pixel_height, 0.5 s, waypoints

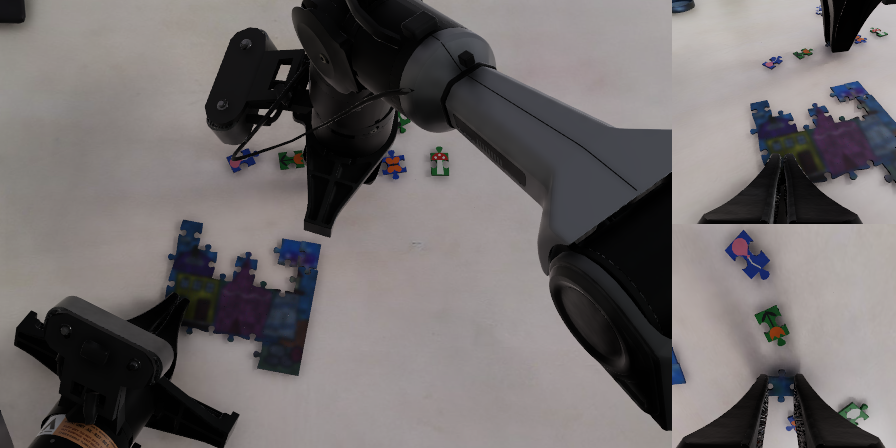R 54 815 316, 2 100 -1, 30 1 95, 15. L -75 820 195, 37 50 78, 90 1 -44, 2. Camera 831, 5 95 31, 100 -6 0

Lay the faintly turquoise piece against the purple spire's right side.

R300212042501500501495 L171316010500501501499
